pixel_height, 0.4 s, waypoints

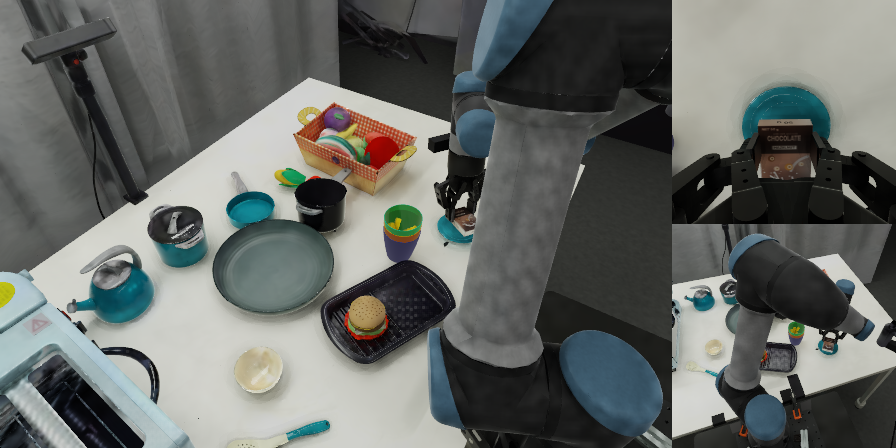R 277 701 740, 7 98 -16, 93 0 37, 43. Camera 757, 0 71 71, 100 0 0

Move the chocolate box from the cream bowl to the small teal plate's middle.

R457215032498500499517
